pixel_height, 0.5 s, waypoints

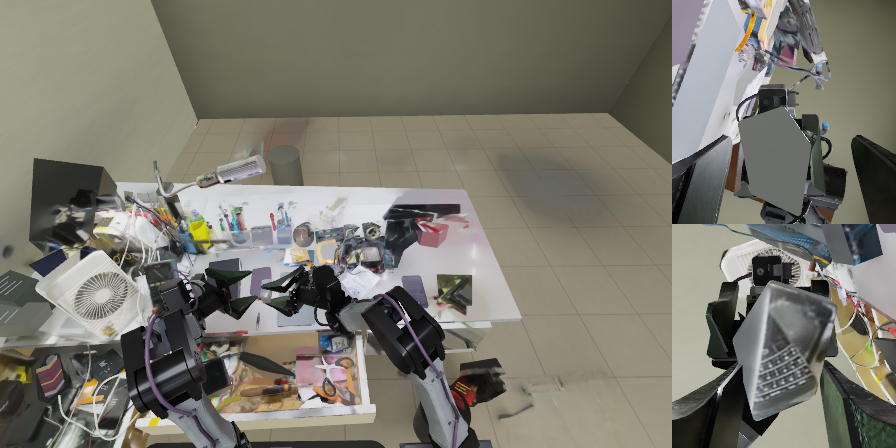R -197 766 461, -91 19 38, 4 93 -36, 50. L -257 765 485, 57 26 78, -4 -94 34, 85. Camera 886, -1 73 69, 100 1 0

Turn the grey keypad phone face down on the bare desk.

R269292128502500501457 L250286120500502500501
